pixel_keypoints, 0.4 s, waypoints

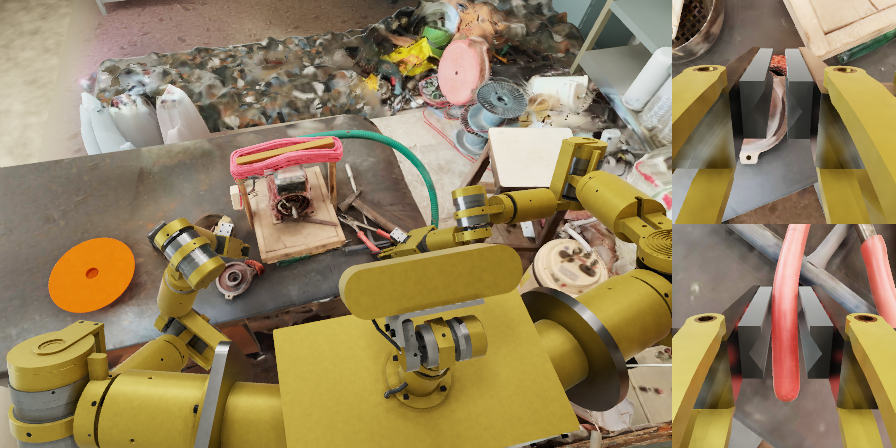R 120 76 1188, -42 15 89, 65 -64 41, 16. L -238 69 1070, 7 14 99, 99 13 -8, 7. Camera 1075, 0 -54 -84

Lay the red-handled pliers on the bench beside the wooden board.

R567535500541545503545538497 L390536500411543500398540501
